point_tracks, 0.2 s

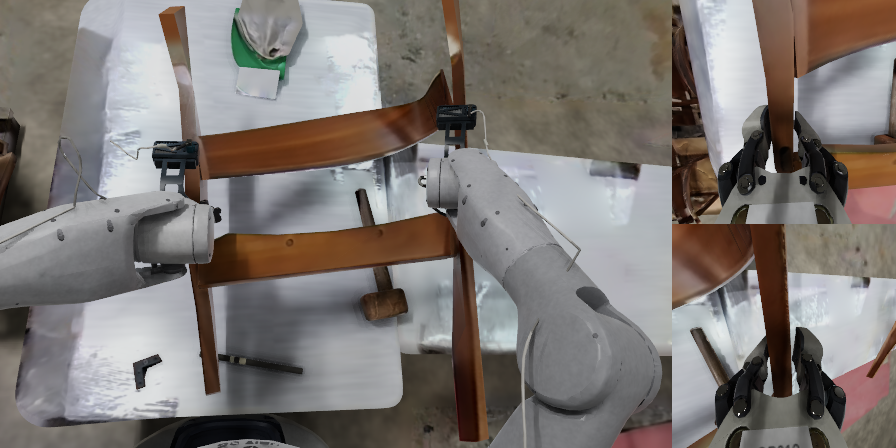R 251 -112 962, 26 -22 94, 97 3 -26, 27. L -248 -24 857, -16 -16 97, 99 -3 16, 29. Camera 1002, 18 -38 -91
0: (462.2, 175.1, 0.849)
1: (450.6, 167.4, 0.968)
2: (475.4, 167.3, 0.956)
10: (185.3, 220.6, 0.740)
11: (209.4, 209.9, 0.861)
12: (180.7, 210.6, 0.854)

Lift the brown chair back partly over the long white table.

0: (479.8, 175.9, 0.858)
1: (473.1, 168.2, 0.973)
2: (483.7, 168.3, 0.968)
10: (208.1, 215.1, 0.748)
11: (219.9, 204.6, 0.866)
12: (208.3, 204.8, 0.863)
